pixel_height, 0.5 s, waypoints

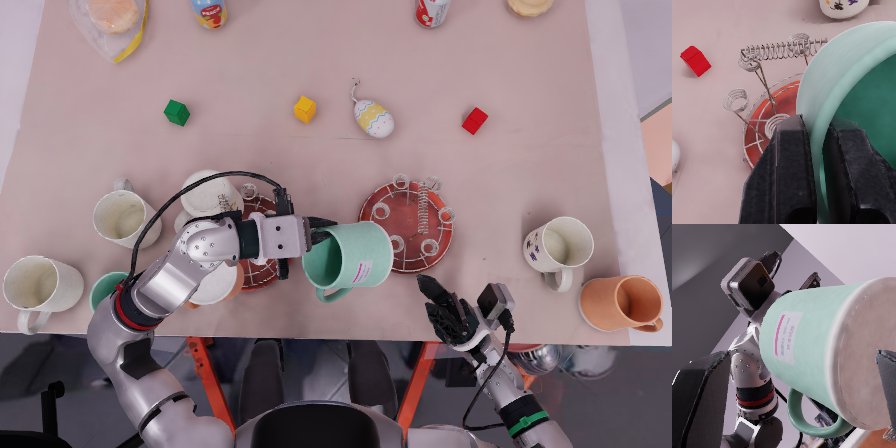R 146 651 70, -65 -59 48, -3 65 76, 54. L 6 601 153, 89 38 23, 13 26 -96, 6. Camera 853, 2 97 26, 100 -2 0

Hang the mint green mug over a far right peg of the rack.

R400295211496478526501 L325226308518504467494
